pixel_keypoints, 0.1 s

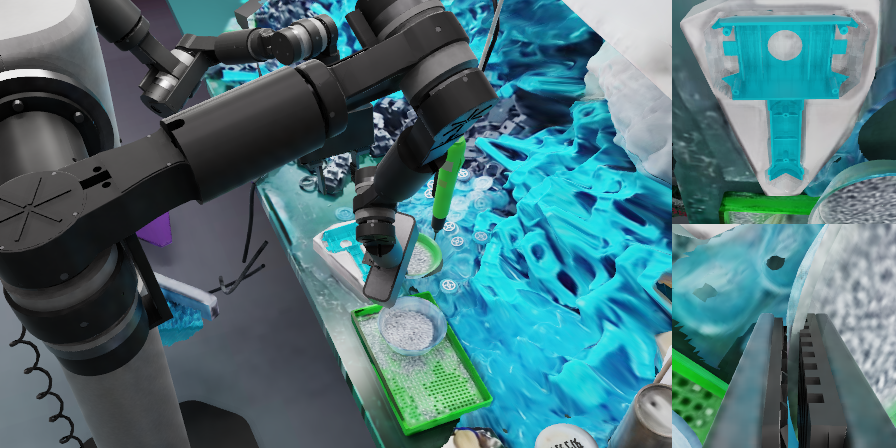R 113 87 1288, 20 26 94, 34 -92 18, 3. L 6 -79 1352, 10 84 53, 92 -28 28, 59. Camera 1026, 0 -72 -69

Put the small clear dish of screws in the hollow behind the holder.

R555551509562580509566566508 L497348500523427501482446499
